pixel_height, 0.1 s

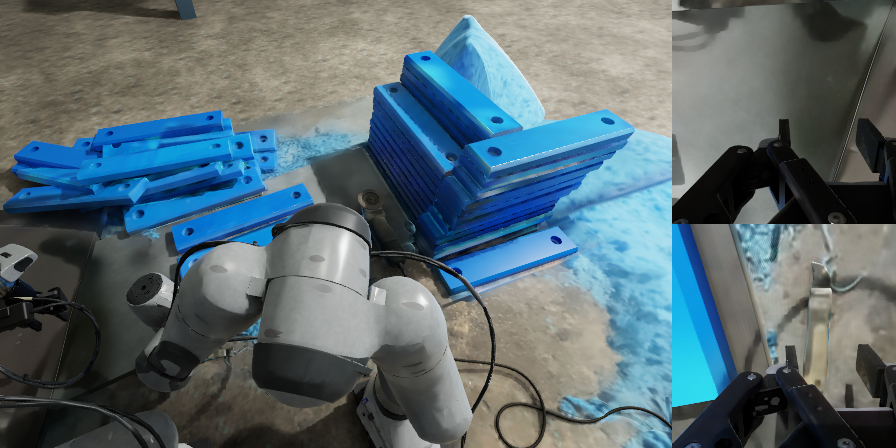R -353 897 296, 1 100 1, 26 1 -97, 47. L -661 745 306, 1 100 1, -91 2 -41, 51. Camera 944, 0 78 62, 100 0 0

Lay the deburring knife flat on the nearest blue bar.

R202349042499500500499 L047322200499500500501
